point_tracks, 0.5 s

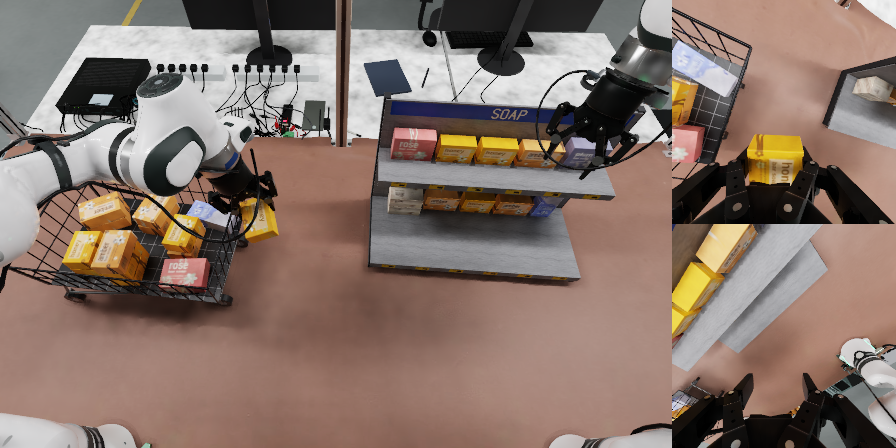R 440 -112 734, -23 73 64, 69 59 -42, 68. L -173 -30 849, 24 49 84, 94 -33 -8, 63. Camera 1011, 0 -54 -84
0: (608.3, 107.2, 0.657)
1: (544.4, 153.8, 0.752)
2: (587.7, 177.6, 0.715)
10: (232.7, 179.0, 0.748)
11: (275.4, 204.5, 0.846)
12: (240.7, 216.8, 0.853)

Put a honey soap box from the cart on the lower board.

0: (567.6, 121.5, 0.676)
1: (507.1, 162.1, 0.771)
2: (539.5, 190.0, 0.720)
10: (263.7, 189.5, 0.736)
11: (299.0, 210.3, 0.836)
12: (282.1, 219.4, 0.842)
